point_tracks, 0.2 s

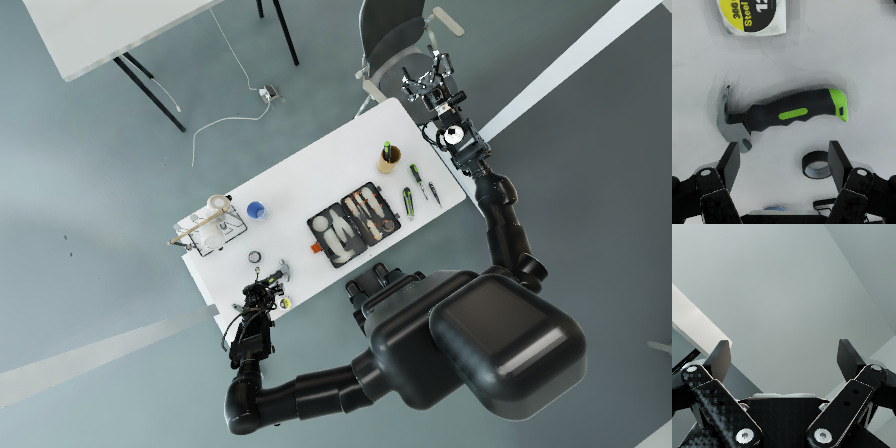R 238 -505 791, -54 -83 -15, 64 -28 -72, 88. L -270 251 1058, -9 -18 98, -96 27 -3, 72. Camera 1180, -1 -15 -99
0: (434.2, 92.5, 0.809)
1: (400.4, 69.1, 0.830)
2: (431.0, 42.5, 0.752)
10: (263.6, 300.0, 0.941)
11: (258.0, 289.4, 1.057)
12: (280.1, 283.0, 1.060)

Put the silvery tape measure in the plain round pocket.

10: (268.1, 307.7, 0.944)
11: (262.1, 296.5, 1.060)
12: (284.1, 290.1, 1.063)
